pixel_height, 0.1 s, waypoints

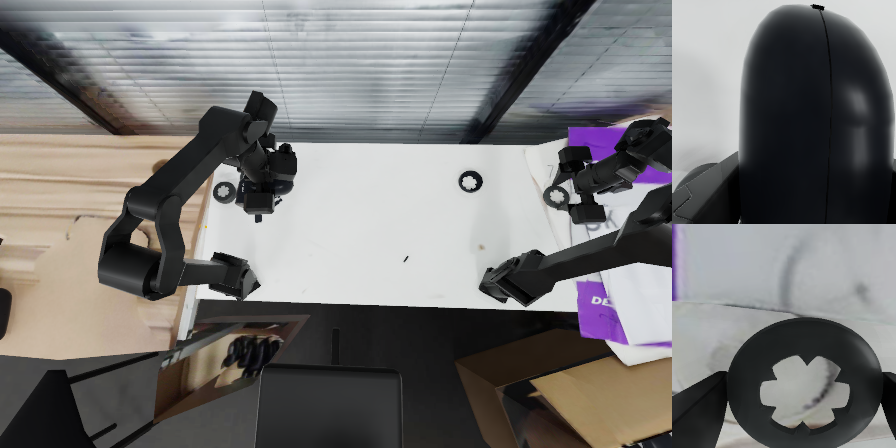R 548 713 248, -1 100 0, 0 0 -100, 59. L -187 649 260, 0 100 -2, 3 -2 -100, 45. Camera 723, -3 97 24, 100 3 0

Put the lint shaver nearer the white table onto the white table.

R559196009499500500490 L281194074500519500488
